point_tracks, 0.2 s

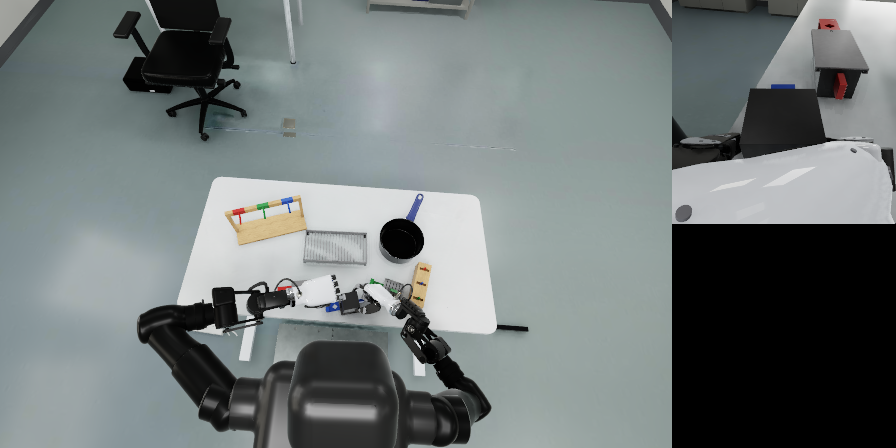R 70 280 1147, -91 32 28, -18 -89 42, 59, tips -52 97 196, -54 188 184, -63 128 153, -84 130 144, -104 131 134. L -2 247 1001, 45 59 67, 88 -40 -24, 34, tips 39 123 192, 44 184 194, 56 130 159, 76 134 150, 96 137 141. Camera 1147, 2 -43 -90
0: (386.2, 292.0, 1.114)
1: (357.3, 311.3, 1.131)
2: (352.8, 289.9, 1.164)
3: (-0.052, 0.097, 0.196)
4: (-0.054, 0.188, 0.184)
5: (-0.063, 0.128, 0.153)
6: (-0.084, 0.130, 0.144)
7: (-0.104, 0.131, 0.134)
10: (316.9, 284.0, 0.920)
11: (342.8, 298.3, 0.995)
12: (327.8, 304.1, 1.008)
13: (0.039, 0.123, 0.192)
14: (0.044, 0.184, 0.194)
15: (0.056, 0.130, 0.159)
16: (0.076, 0.134, 0.150)
17: (0.096, 0.137, 0.141)

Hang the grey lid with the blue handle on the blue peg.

0: (386.3, 292.3, 1.116)
1: (356.2, 305.4, 1.142)
2: (354.3, 296.2, 1.156)
10: (317.2, 284.4, 0.920)
11: (342.6, 298.8, 0.995)
12: (328.4, 304.3, 1.007)
